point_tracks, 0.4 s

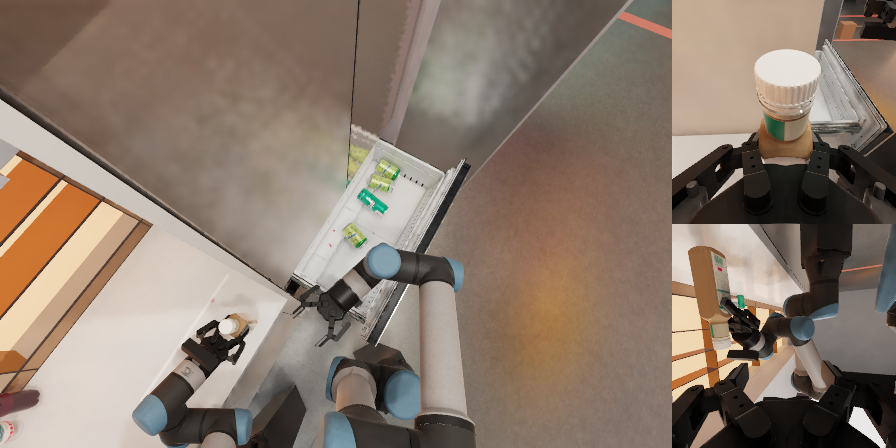R -77 271 844, -75 66 -11, 66 71 -25, 85. L -282 289 938, 45 -48 75, 84 53 -16, 48. Camera 1432, 0 -30 -95
0: (341.0, 298.0, 0.857)
1: (293.2, 314.1, 0.857)
2: (319.4, 346.4, 0.831)
10: (205.3, 358.8, 0.848)
11: (246.4, 332.4, 0.932)
12: (227.6, 318.7, 0.943)

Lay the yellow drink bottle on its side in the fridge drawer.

0: (340.9, 298.0, 0.858)
1: (293.2, 314.1, 0.857)
2: (319.4, 346.4, 0.831)
10: (231.2, 383.5, 0.747)
11: (279.2, 355.2, 0.811)
12: (265.1, 338.5, 0.823)
